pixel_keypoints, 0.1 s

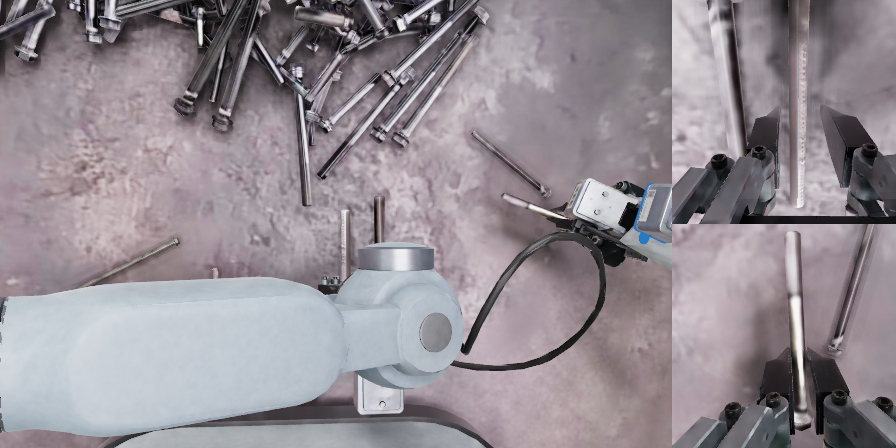R 283 -11 652, -27 -11 96, 36 -93 -1, 10. L 15 82 672, -10 2 99, -100 1 -10, 26. Camera 702, 9 3 -100

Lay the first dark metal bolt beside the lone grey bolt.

R735547496661525491669505492 L515613428483600442523592442
